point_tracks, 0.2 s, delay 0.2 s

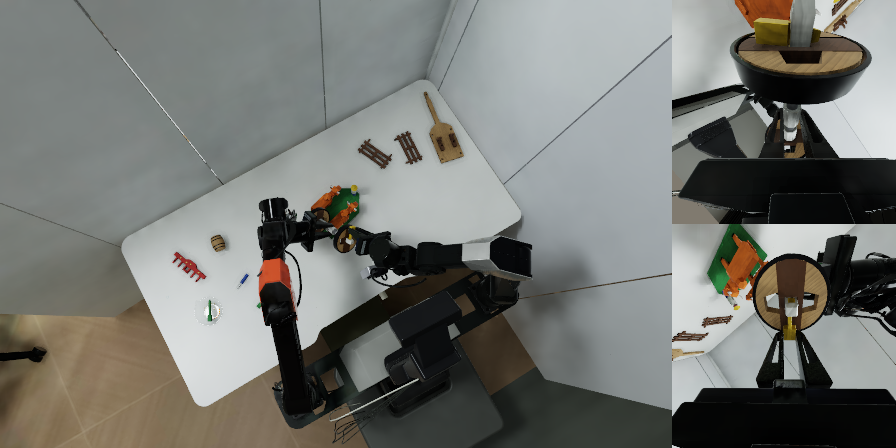R 50 17 1246, -62 -41 66, -76 14 -63, 14. L -17 17 1316, 86 -8 50, 13 -91 -38, 20. Camera 1462, 0 -22 -98
0: (385.4, 250.4, 1.167)
1: (359.1, 229.5, 1.257)
2: (349.9, 231.4, 1.236)
10: (291.7, 233.7, 1.256)
11: (330.8, 223.4, 1.309)
12: (329.0, 236.1, 1.324)

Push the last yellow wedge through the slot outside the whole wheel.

0: (385.0, 253.1, 1.168)
1: (356.8, 232.6, 1.254)
2: (351.3, 233.8, 1.241)
10: (291.8, 233.7, 1.255)
11: (330.5, 226.5, 1.312)
12: (329.5, 232.9, 1.319)
